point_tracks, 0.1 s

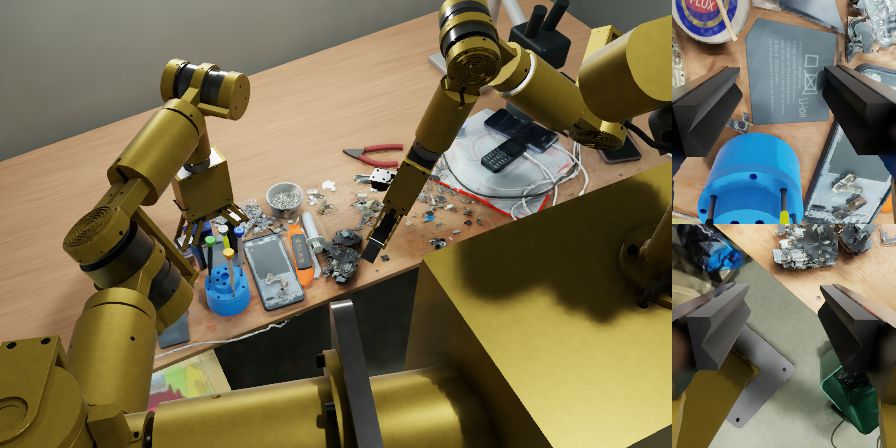R 66 29 1064, -25 58 78, 42 -66 62, 45. L -210 55 1186, 1 66 75, 83 -43 36, 54. Camera 953, 0 -65 -76
0: (401.9, 196.2, 0.971)
1: (369.3, 256.1, 1.044)
2: (385.0, 228.5, 1.084)
10: (207.4, 209.3, 1.095)
11: (236.4, 245.5, 1.199)
12: (198.9, 264.0, 1.173)

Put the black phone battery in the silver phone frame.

0: (402.0, 196.3, 0.971)
1: (369.2, 256.4, 1.044)
2: (385.2, 228.3, 1.085)
10: (209.1, 210.4, 1.099)
11: (240.1, 245.4, 1.205)
12: (198.0, 266.1, 1.175)
